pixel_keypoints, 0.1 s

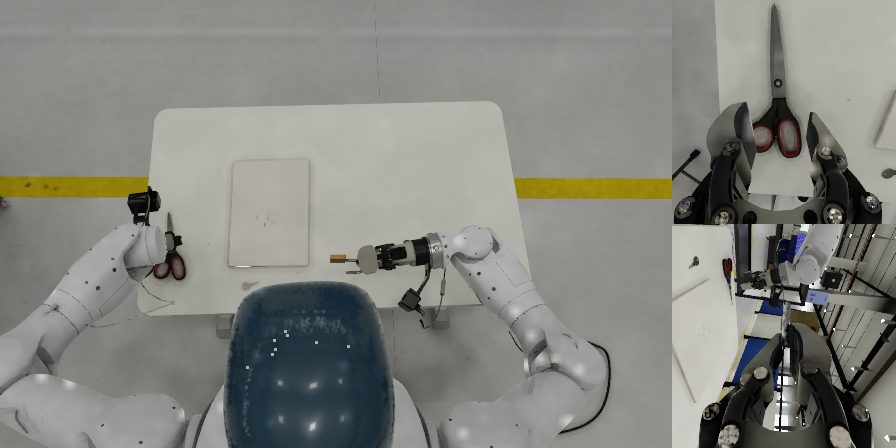R 54 80 1137, -99 16 -4, 1 -20 -98, 7. L -416 44 1304, -8 -1 100, 99 -14 8, 50. Camera 1306, 2 -36 -93

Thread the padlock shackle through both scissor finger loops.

R580543500525557497525555503 L319529501348523501316530501
